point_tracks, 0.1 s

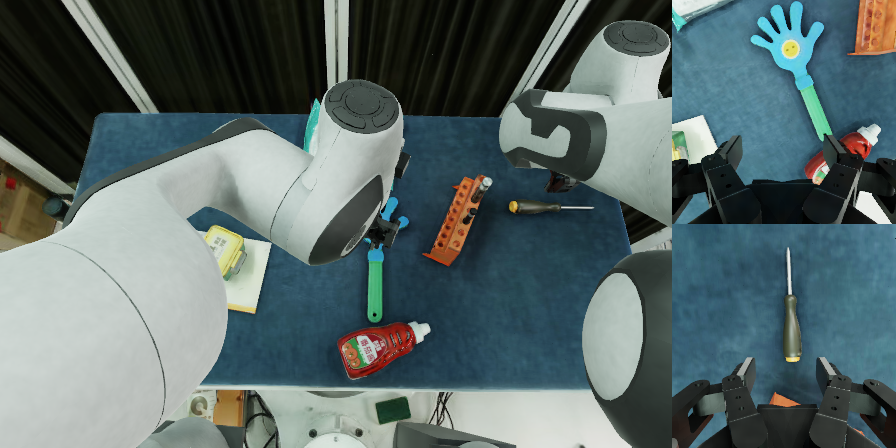R 396 -98 809, 14 37 92, -1 93 -37, 55. L 25 13 702, 0 37 93, 90 41 -17, 72. Camera 866, 0 -37 -93
0: (572.5, 135.5, 0.699)
1: (546.2, 153.8, 0.823)
2: (552.9, 189.4, 0.796)
10: (354.0, 200.7, 0.591)
11: (377.4, 244.1, 0.695)
12: (325.7, 220.5, 0.710)

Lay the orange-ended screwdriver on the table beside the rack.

0: (572.8, 137.0, 0.695)
1: (545.9, 155.5, 0.819)
2: (553.1, 191.3, 0.791)
10: (353.7, 200.5, 0.591)
11: (377.3, 243.9, 0.695)
12: (325.4, 220.3, 0.710)
